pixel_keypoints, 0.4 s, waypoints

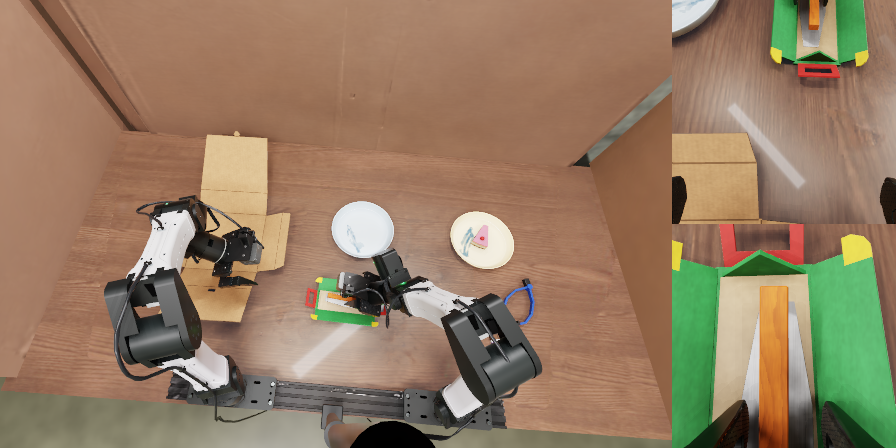R 37 199 916, -64 25 73, 15 -89 43, 35. L -196 100 827, 66 38 64, -9 89 -44, 91. Camera 932, 2 -44 -90

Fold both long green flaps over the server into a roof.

R549607498513628492515602490 L376536500416596498424528502
